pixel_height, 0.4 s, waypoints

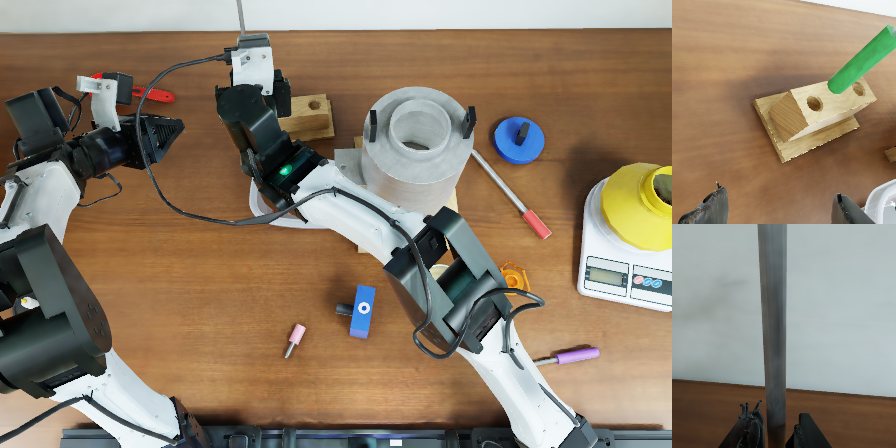R -138 689 510, -18 16 97, 98 7 17, 6. L -265 747 436, 59 49 64, 79 -50 -35, 42. Camera 898, -1 94 35, 100 1 0

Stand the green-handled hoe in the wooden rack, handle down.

R256064193502506491494 L173123139491496498501
